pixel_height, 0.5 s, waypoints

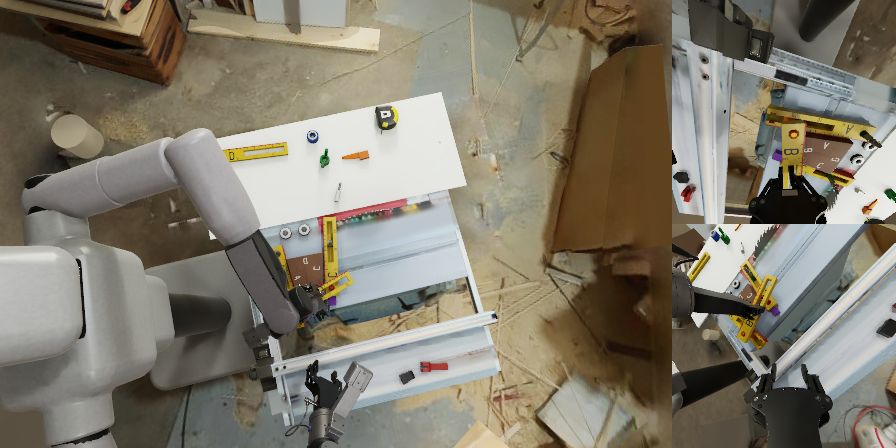R -28 1040 -150, -3 86 50, 80 33 -51, 45. L -36 1078 17, 23 97 12, -50 1 87, 10. Camera 1135, 0 98 19, 100 0 0

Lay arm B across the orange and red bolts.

R325372095500500500501 L322299044500500500490
